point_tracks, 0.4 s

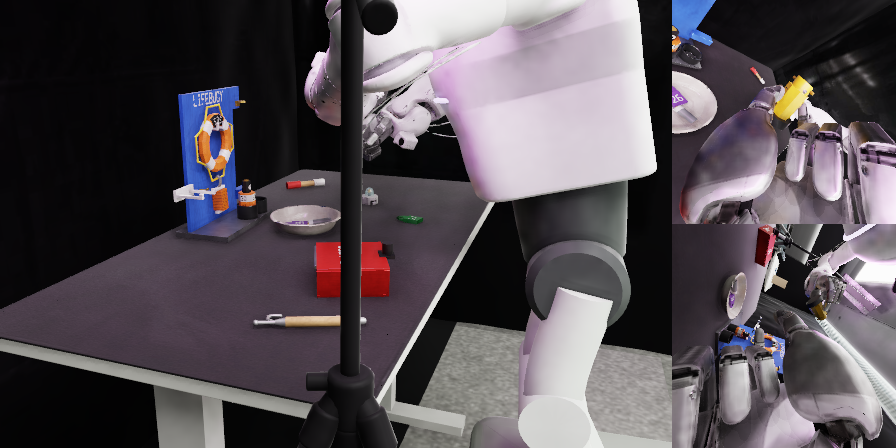R 61 -184 1478, -10 56 -82, 89 -31 -32, 29, tips -51 -76 196, -47 -113 195, -28 -78 95, -8 -81 90, 11 -88 80. L 16 -272 1260, -48 -25 84, 83 -45 34, 31, tips -49 80 190, -50 123 192, -28 84 91, -7 86 85, 10 93 75. Camera 391, 0 -96 -28
0: (365.4, 124.2, 1.577)
1: (352.7, 149.7, 1.486)
2: (371.5, 142.4, 1.470)
3: (-0.051, -0.076, 0.196)
4: (-0.047, -0.113, 0.195)
5: (-0.028, -0.078, 0.095)
6: (-0.008, -0.081, 0.090)
7: (0.011, -0.088, 0.080)
10: (375.8, 93.5, 1.159)
11: (354.4, 84.2, 1.268)
12: (333.6, 93.7, 1.251)
13: (-0.049, 0.080, 0.190)
14: (-0.050, 0.123, 0.192)
15: (-0.028, 0.084, 0.091)
16: (-0.007, 0.086, 0.085)
17: (0.010, 0.093, 0.075)

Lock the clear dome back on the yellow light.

0: (387.2, 136.0, 1.618)
1: (367.7, 173.7, 1.573)
2: (386.6, 172.9, 1.549)
3: (-0.051, -0.077, 0.195)
4: (-0.047, -0.112, 0.195)
10: (375.7, 93.6, 1.159)
11: (348.1, 87.1, 1.263)
12: (339.9, 90.8, 1.256)
